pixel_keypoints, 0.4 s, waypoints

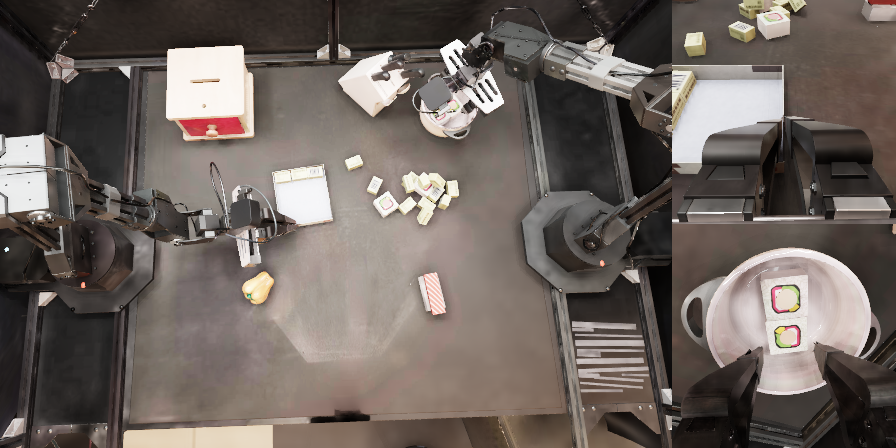R 249 -255 941, -4 18 98, -54 -83 13, 41. L -90 1 911, 89 -4 45, 15 96 -22, 1. Camera 917, 0 -22 -98

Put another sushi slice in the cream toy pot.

R639288456622346463611309461 L396505501456506502455496500
